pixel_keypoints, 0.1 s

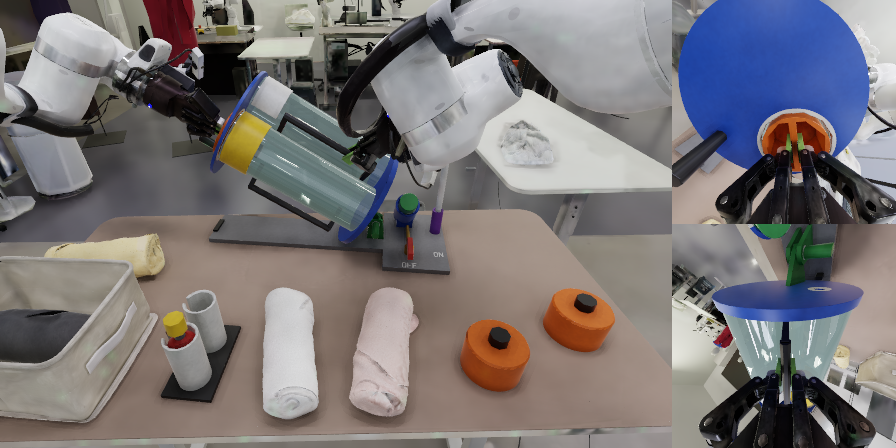R 32 -140 766, -58 18 80, -35 83 -44, 15. L -218 -186 765, 85 48 20, 38 -31 -87, 11. Camera 568, -2 -82 -57

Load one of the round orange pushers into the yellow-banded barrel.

R556366500517393496514404504 L339317499396355489392373511
